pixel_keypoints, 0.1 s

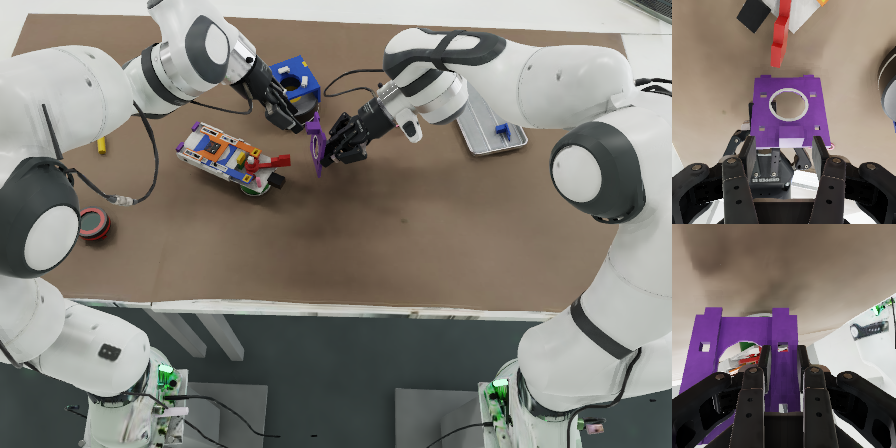R -24 -143 1117, -77 53 34, 23 74 -64, 25. L -84 -212 1057, 54 43 73, -23 -75 61, 52. Camera 1031, 2 -44 -90

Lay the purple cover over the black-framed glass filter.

R531350504486395494487404509 L423289513460327509466355512
